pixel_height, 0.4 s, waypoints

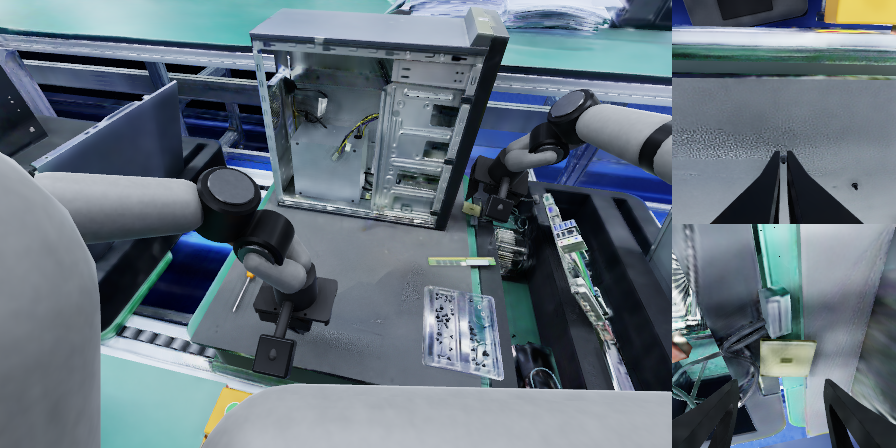R 317 470 553, -8 96 27, -94 -16 31, 53. L -52 468 251, 0 100 -1, -98 1 20, 4. Base. Camera 507, 0 70 71, 100 0 0

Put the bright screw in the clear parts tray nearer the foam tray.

R481200037500500500499 L405328064495500477496 B500500500
